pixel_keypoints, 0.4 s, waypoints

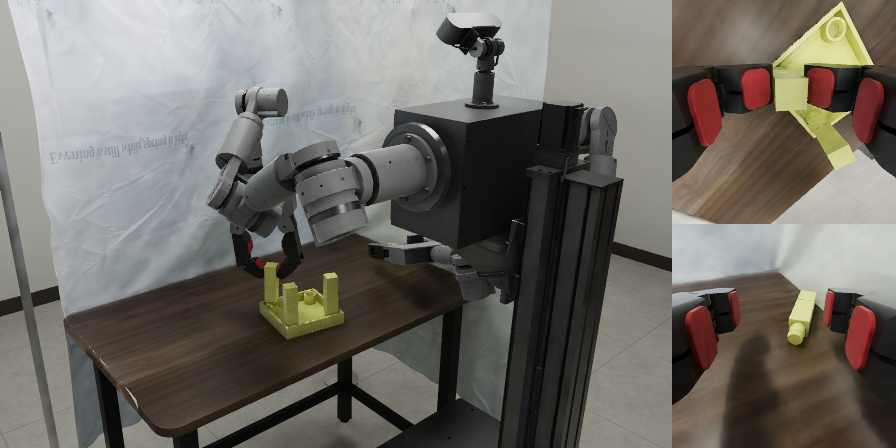R 172 72 1900, -30 -2 95, 95 -9 30, 106. L -168 135 1608, 10 92 37, 97 -2 -23, 3. Camera 784, 0 -94 -34

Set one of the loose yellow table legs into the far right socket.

R572539500538538501574532499 L431513505439580497435578501
